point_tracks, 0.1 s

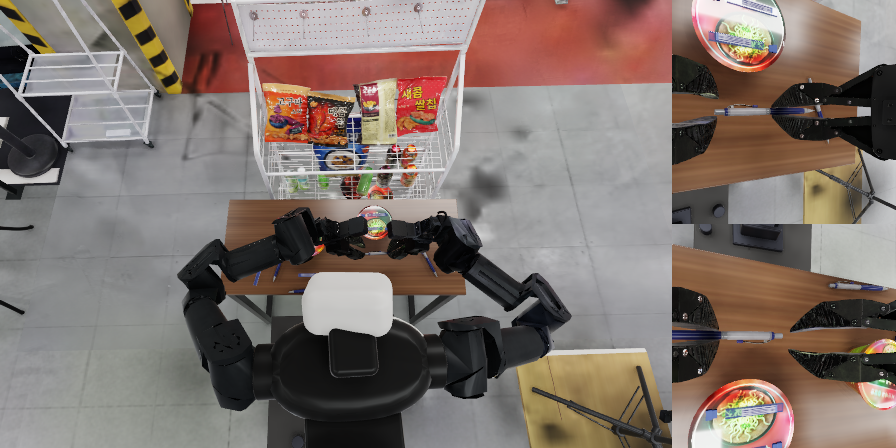R 179 92 1301, -44 34 83, -5 -93 36, 8. L 84 84 1285, 57 28 77, 2 93 -35, 18. Camera 1354, -1 -35 -94
0: (412.6, 240.8, 1.201)
1: (391.1, 256.2, 1.296)
2: (390.3, 247.9, 1.306)
10: (340.9, 240.9, 1.193)
11: (362.1, 255.7, 1.279)
12: (361.6, 244.4, 1.292)

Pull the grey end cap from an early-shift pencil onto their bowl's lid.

0: (413.5, 238.7, 1.190)
1: (391.5, 252.4, 1.287)
2: (391.1, 246.5, 1.294)
10: (340.9, 240.8, 1.193)
11: (362.1, 255.5, 1.279)
12: (361.6, 244.5, 1.292)
